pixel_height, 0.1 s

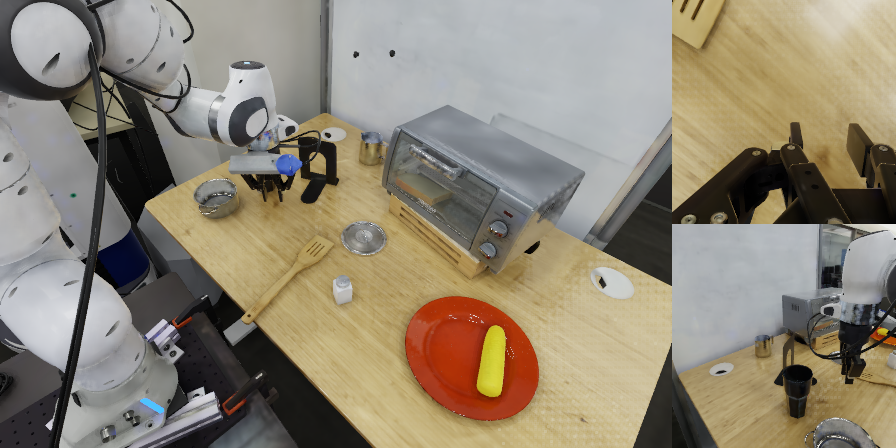R -165 644 730, 3 100 -2, -100 3 4, 38. Camera 732, 0 71 70, 100 0 0

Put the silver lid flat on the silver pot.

R304203087502487503501
